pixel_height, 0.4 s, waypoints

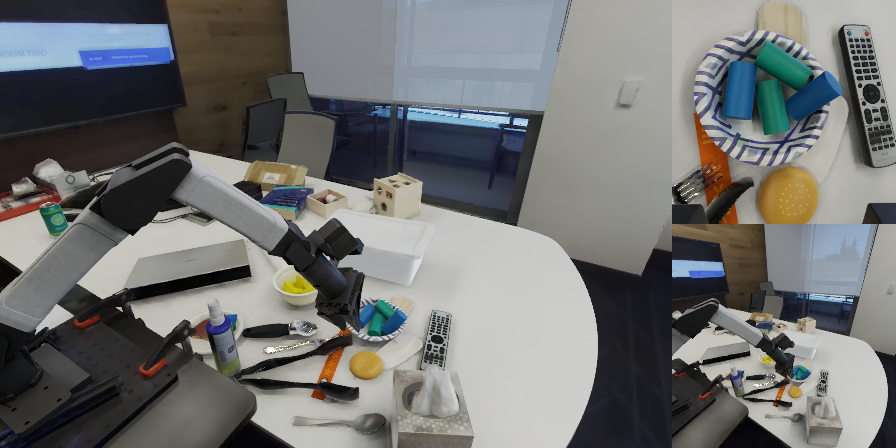R 14 542 566, 48 84 26, 82 -33 -47, 32. Camera 648, -1 46 89, 100 3 0

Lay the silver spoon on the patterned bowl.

R335346119521560503502
